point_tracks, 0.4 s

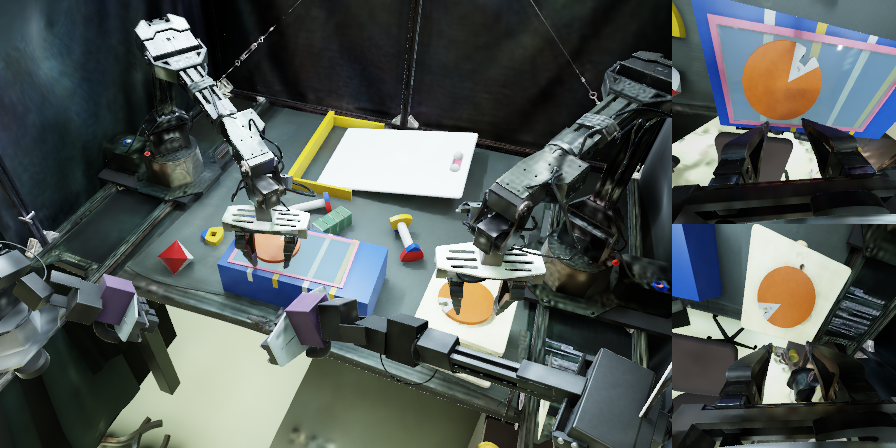R 219 130 783, 0 72 69, 100 6 -6, 50. L -123 72 945, 1 74 67, 99 8 -11, 50. Camera 800, 0 -73 -68
0: (493.4, 255.0, 0.700)
1: (454.2, 306.0, 0.785)
2: (499.9, 309.0, 0.781)
10: (263.3, 214.0, 0.864)
11: (288.4, 264.1, 0.941)
12: (252.1, 260.8, 0.948)

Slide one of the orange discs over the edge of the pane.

0: (486.0, 273.0, 0.728)
1: (449.3, 320.3, 0.813)
2: (493.5, 323.2, 0.808)
10: (262.0, 204.8, 0.879)
11: (285.2, 257.7, 0.951)
12: (252.2, 248.4, 0.970)
